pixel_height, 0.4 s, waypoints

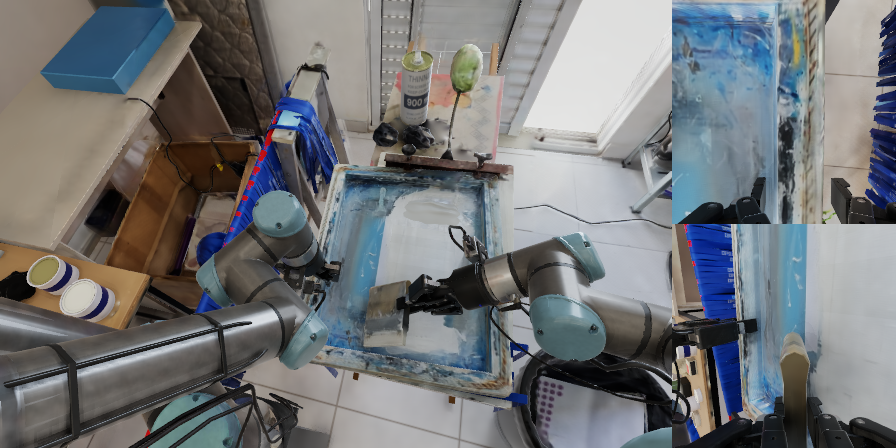R 52 690 238, -80 59 -1, 59 80 -13, 21. L -142 746 328, 1 100 7, -98 0 17, 57. Camera 775, -11 84 53, 99 13 0

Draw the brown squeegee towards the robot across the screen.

R405307078498500495527 L316279029500500500499
